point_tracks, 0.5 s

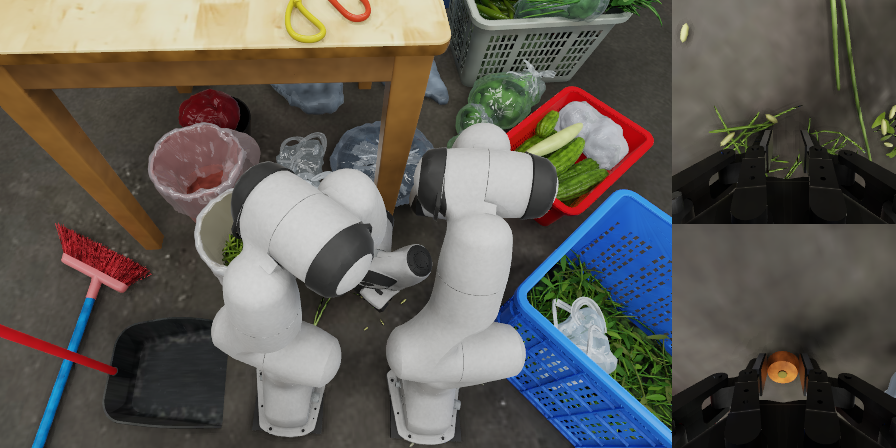R 382 -76 1319, 17 24 96, -91 -33 25, 29. L 81 177 1177, -30 30 91, -75 -66 -3, 25. Camera 1146, 0 -48 -88
0: (460.0, 188.1, 1.204)
1: (463.2, 202.7, 1.313)
2: (448.2, 197.8, 1.325)
10: (381.3, 278.4, 1.069)
11: (358.7, 280.9, 1.177)
12: (370.4, 291.2, 1.178)

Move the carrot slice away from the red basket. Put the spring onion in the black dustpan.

0: (460.0, 188.1, 1.204)
1: (458.9, 201.3, 1.316)
2: (452.5, 199.2, 1.322)
10: (381.9, 274.4, 1.053)
11: (357.3, 276.9, 1.161)
12: (374.9, 292.3, 1.159)
